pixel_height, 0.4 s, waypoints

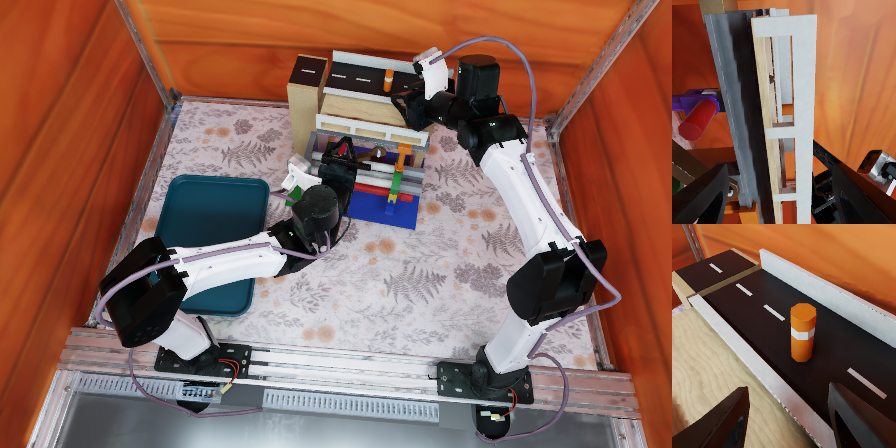R 147 606 620, -55 41 73, 80 2 60, 44. L 28 637 500, 24 -4 97, 4 -100 -5, 58. Camera 940, 1 88 47, 100 -2 0

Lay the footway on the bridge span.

R404084352506507502501 L325173265516525553501
